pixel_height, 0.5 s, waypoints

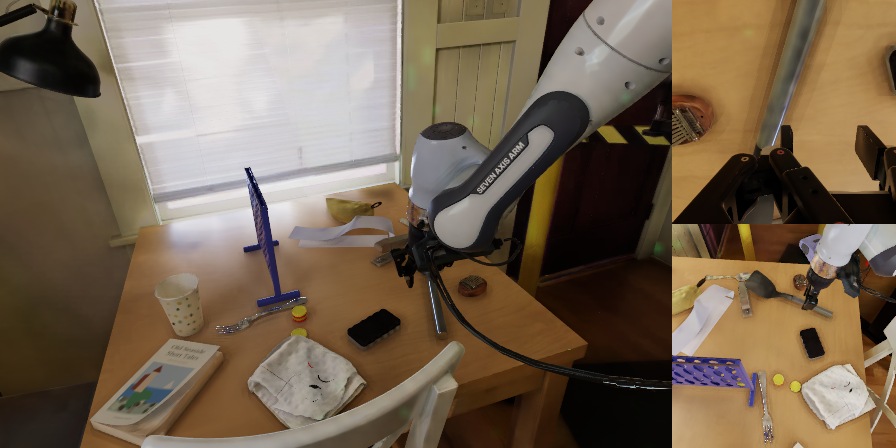R 145 515 701, -2 98 21, -98 3 -22, 50. Camera 595, -3 47 88, 100 7 0

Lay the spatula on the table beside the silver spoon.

R434268075507530503499
